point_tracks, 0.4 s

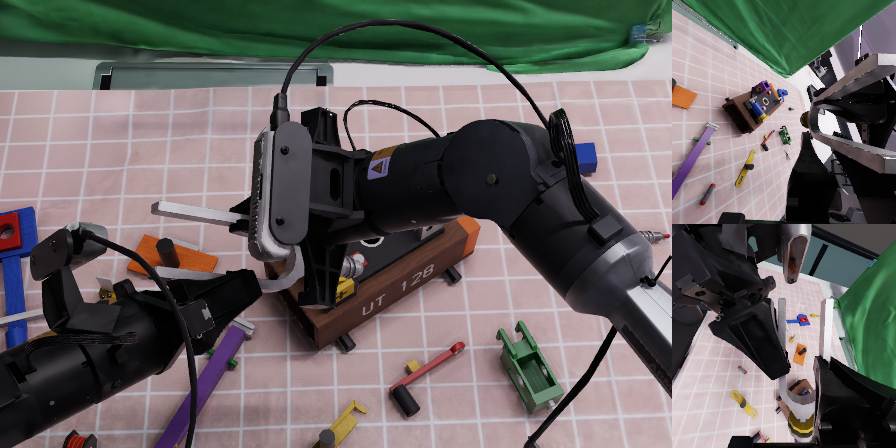R -68 -2 674, -77 14 62, 1 -97 24, 8. L -81 49 663, 71 -35 61, 58 -20 -79, 27. Camera 861, 0 -49 -87
0: (371.4, 195.7, 0.599)
1: (247.3, 238.8, 0.670)
2: (248.5, 203.8, 0.677)
10: (88.5, 359.4, 0.589)
11: (243.9, 284.7, 0.644)
12: (213.9, 293.6, 0.681)

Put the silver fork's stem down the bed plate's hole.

0: (371.5, 195.6, 0.599)
1: (247.6, 233.8, 0.671)
2: (248.4, 208.6, 0.676)
10: (91.4, 355.4, 0.589)
11: (246.2, 278.7, 0.643)
12: (216.7, 286.8, 0.680)
